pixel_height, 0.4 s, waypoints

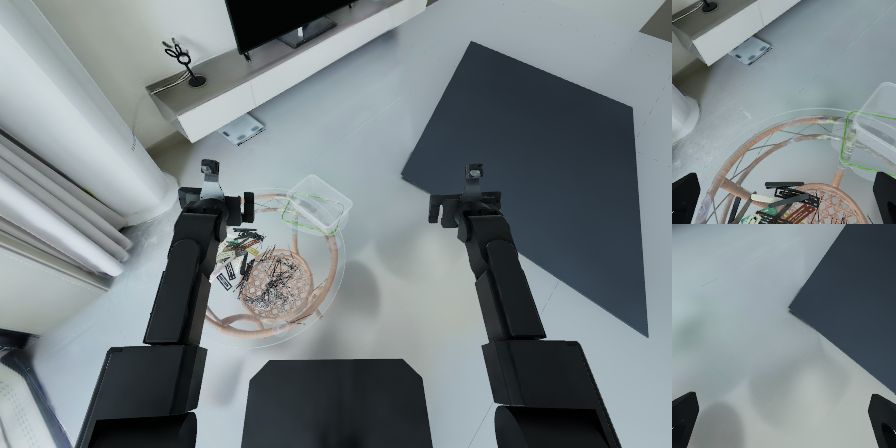R 296 522 384, 9 54 84, 99 -14 -2, 99. L -244 511 379, -8 52 85, 99 13 2, 99. Base. Camera 801, 2 86 51, 100 -2 0

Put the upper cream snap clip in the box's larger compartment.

L226195289500500500499 B519493500
